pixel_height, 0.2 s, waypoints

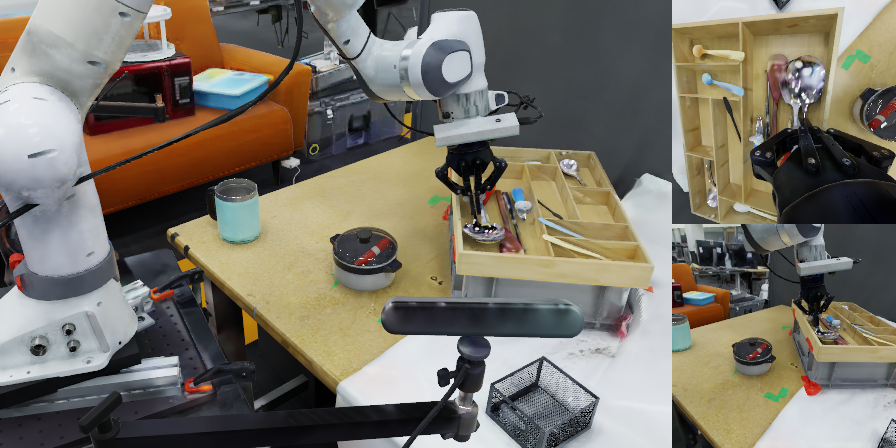R 256 557 1002, 18 97 -19, -98 19 6, 6. Camera 710, 0 51 86, 100 0 0

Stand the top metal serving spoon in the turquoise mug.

R475204161500500501494
